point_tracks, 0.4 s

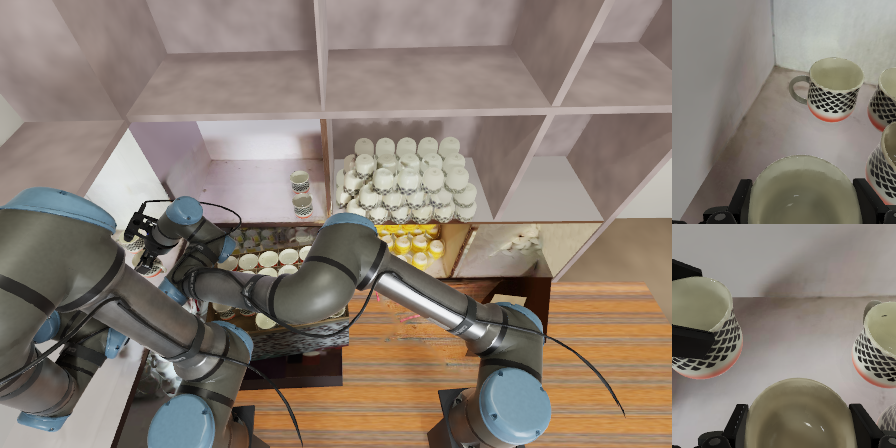R -579 106 1046, -69 45 57, 2 -78 63, 68. L -660 152 983, -22 -17 96, 95 -26 17, 68. Camera 942, -3 -63 -78
0: (158.6, 242.8, 0.978)
1: (137.2, 272.1, 1.019)
2: (147.9, 247.4, 1.074)
10: (81.3, 293.2, 0.868)
11: (118.2, 273.3, 0.991)
12: (84.8, 282.4, 0.975)

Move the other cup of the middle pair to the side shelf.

0: (158.9, 245.7, 0.986)
1: (140.1, 269.1, 1.039)
2: (146.1, 255.2, 1.070)
10: (79.6, 293.5, 0.867)
11: (109.2, 275.7, 0.987)
12: (90.4, 281.1, 0.978)
